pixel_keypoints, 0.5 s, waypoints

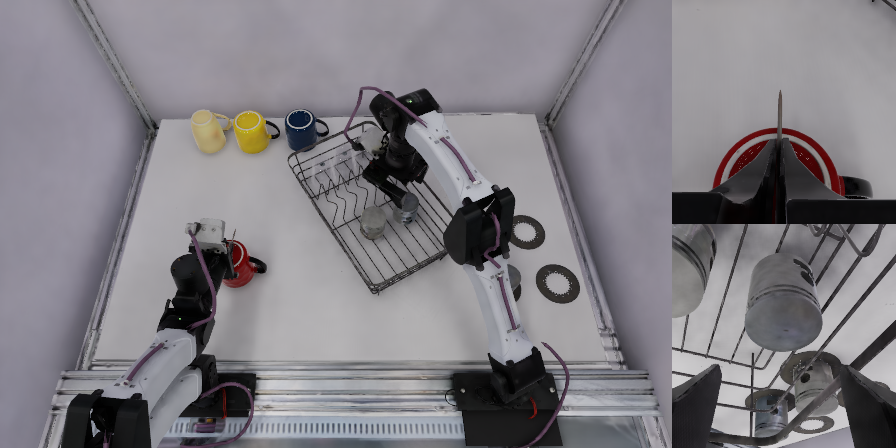R 161 -75 989, 0 45 89, 60 -72 36, 76. L -237 46 967, 12 -70 70, 99 9 -8, 2. Camera 954, -3 -51 -86

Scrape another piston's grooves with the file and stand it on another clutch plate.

R579405500558475499583428501 L371576457396510459390507455
